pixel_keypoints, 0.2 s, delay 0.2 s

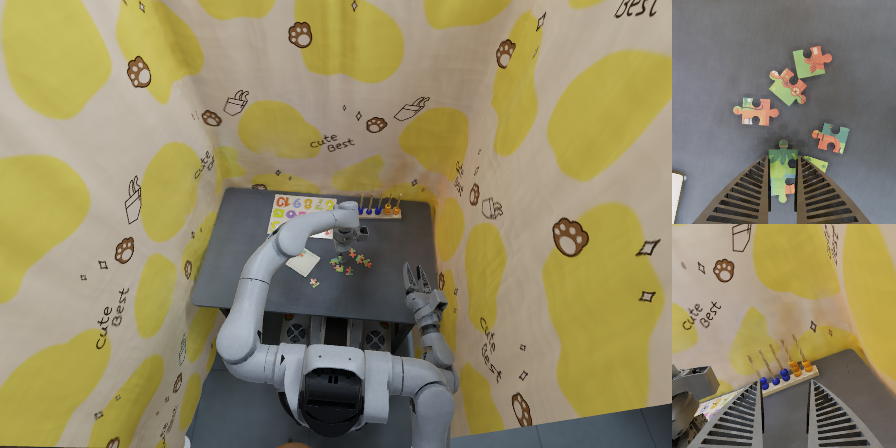R 283 163 1295, -8 -73 68, 90 23 37, 47. L 26 143 1511, -3 54 84, 18 83 -53, 26. Camera 1384, 2 -54 -84

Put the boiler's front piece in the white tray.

R584608500568562498584568502 L502527497501553500502543495
